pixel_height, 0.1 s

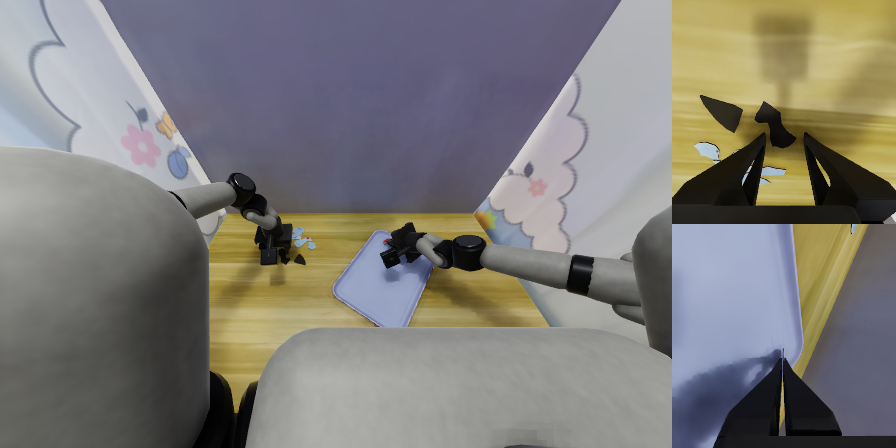R 170 532 431, -45 67 59, -41 -74 54, 1. L -183 547 406, -1 100 0, -100 -1 -8, 46. Base. Camera 560, 0 72 69, 100 1 0

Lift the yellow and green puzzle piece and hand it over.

R390242028500499500518 L280251012500500500496 B500500500
